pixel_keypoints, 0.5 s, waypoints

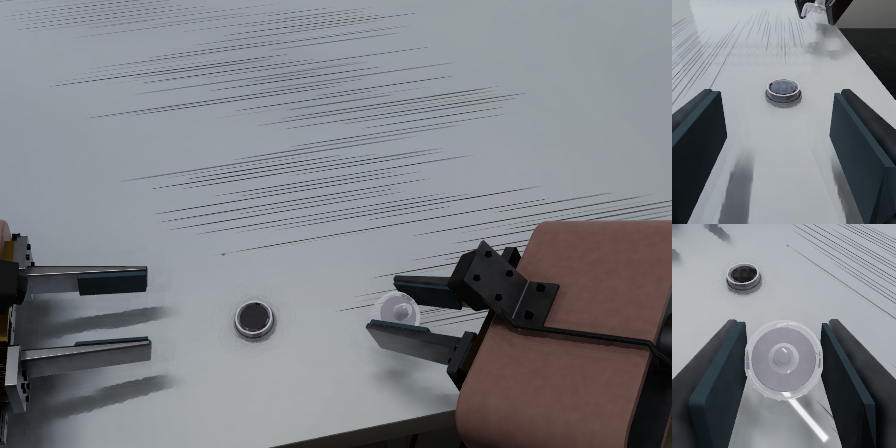R 43 56 428, -74 -2 68, 48 -72 50, 29. L -134 58 441, 96 -3 29, 20 80 -56, 44. Camera 433, 0 -57 -82

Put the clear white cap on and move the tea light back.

R673734506481722500514637495 L112654501296696503293576497
